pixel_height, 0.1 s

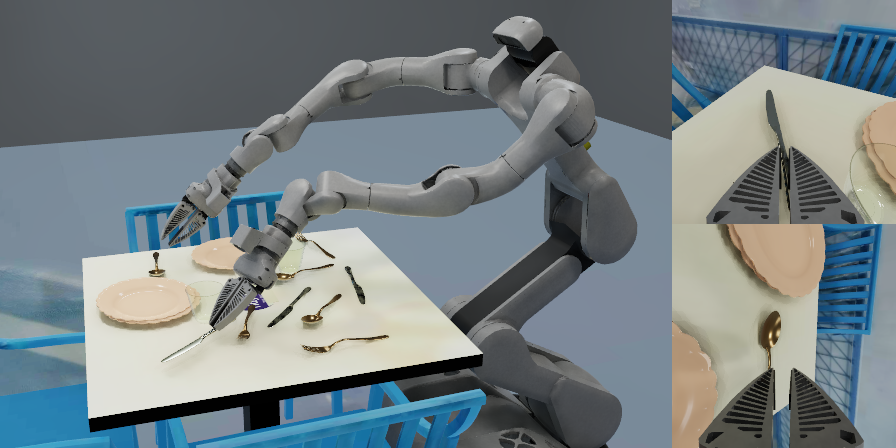R -434 740 1922, -70 69 -16, -66 -72 -21, 20. L -253 778 1521, -54 65 -54, -71 0 71, 10. Camera 822, 0 34 94, 100 0 0

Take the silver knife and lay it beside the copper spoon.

R170238084500498499501 L219320047500502500490
